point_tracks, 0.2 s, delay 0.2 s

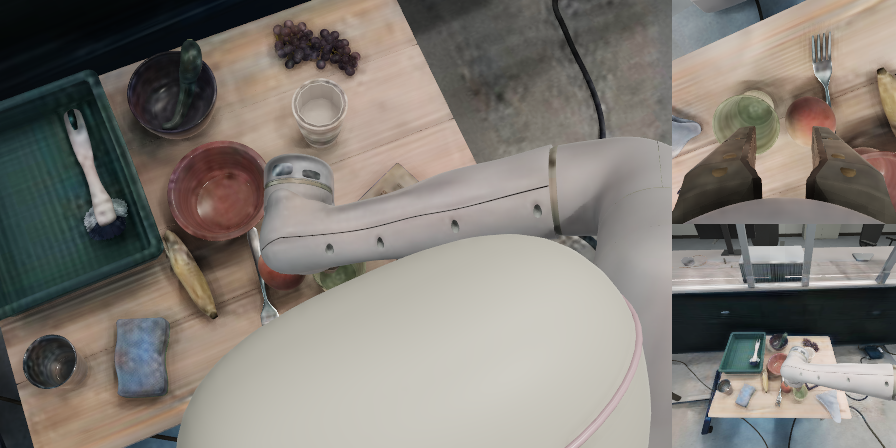R -41 55 1176, -1 27 96, -100 1 -2, 49. Camera 1277, 0 -29 -96
0: (304.8, 241.6, 1.060)
1: (331.1, 262.6, 1.176)
2: (282.2, 263.0, 1.175)

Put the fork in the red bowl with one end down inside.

0: (291.8, 256.8, 1.069)
1: (319.0, 274.5, 1.185)
2: (271.4, 279.7, 1.183)
